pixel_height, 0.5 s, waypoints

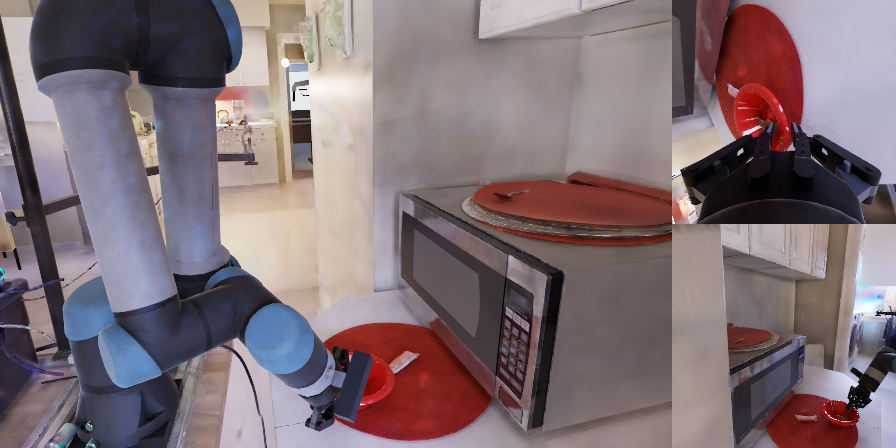R -3 507 599, 26 80 54, -36 60 -71, 27. Camera 552, -1 30 95, 100 2 0

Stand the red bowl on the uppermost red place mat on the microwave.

R343401032500500500498
